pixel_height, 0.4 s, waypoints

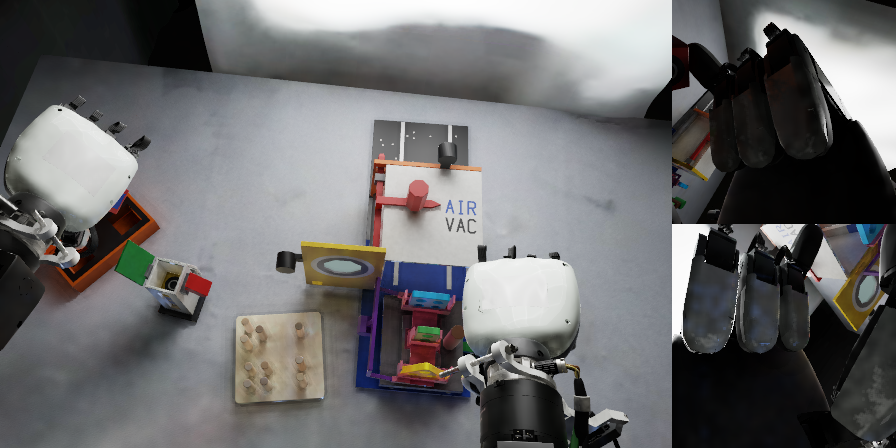R 158 573 135, -35 91 22, -26 13 -96, 42, tips 46 105 69, 49 37 75, 28 75 5, 41 72 -10, 52 72 -28. L -257 543 285, 15 96 21, 46 -26 85, 28, tips 36 -97 73, 37 -43 75, 22 -73 10, 36 -72 -4, 50 -71 -18. Camera 731, 0 91 41, 100 0 0

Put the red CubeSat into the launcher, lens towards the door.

R494336158500500500505t500500500i500500500 L121220194488478498472t500500500
